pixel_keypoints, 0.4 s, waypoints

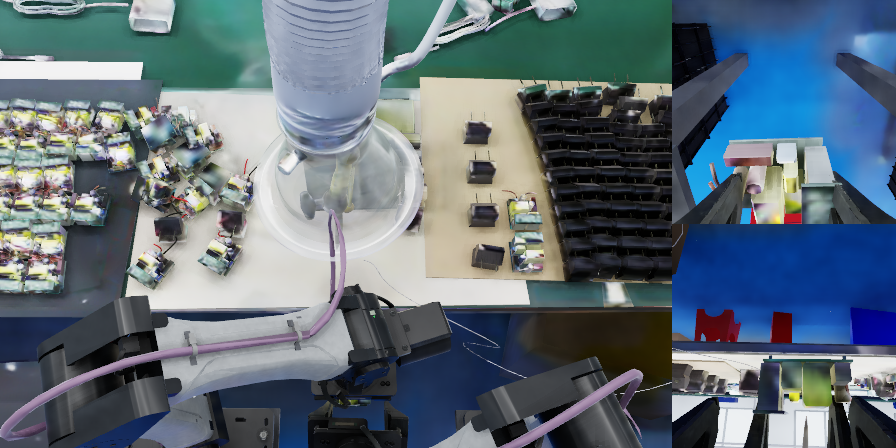R 29 243 812, 5 -34 94, -100 -1 4, 68. L 20 210 830, -1 41 91, 100 1 1, 42. Camera 909, 0 -41 -91

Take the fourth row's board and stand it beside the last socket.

R518861515548771516485771512 L519705500534734500496733500
